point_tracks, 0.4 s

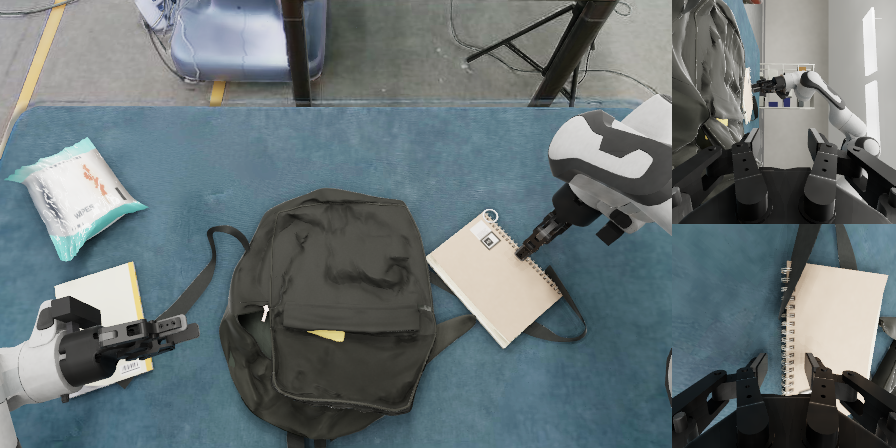R 360 42 867, -33 61 72, -71 35 -61, 40. L -221 150 671, 96 -26 10, -2 -39 -92, 50. Camera 847, -1 -39 -92
0: (575.5, 205.7, 0.780)
1: (537.6, 240.9, 0.886)
2: (522.9, 253.2, 0.849)
10: (97.5, 353.1, 0.660)
11: (173.8, 324.1, 0.639)
12: (189.4, 333.2, 0.703)

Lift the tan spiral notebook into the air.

0: (575.3, 205.7, 0.781)
1: (537.3, 241.1, 0.885)
2: (523.0, 253.1, 0.850)
